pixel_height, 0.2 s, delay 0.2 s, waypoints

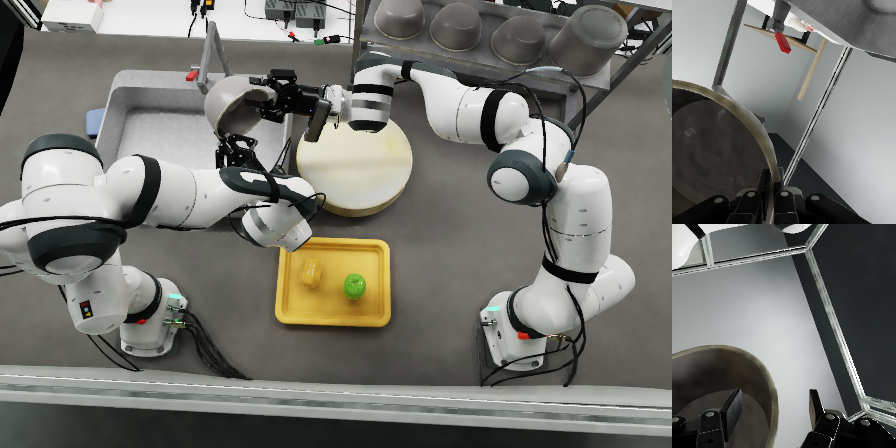R -191 792 629, -92 -38 -12, 33 -89 32, 60. L -283 894 580, -61 -15 78, -76 39 -52, 8. Camera 1220, 1 94 35, 100 -1 0

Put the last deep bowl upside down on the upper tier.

R251092427500500500496 L220134325501500500492
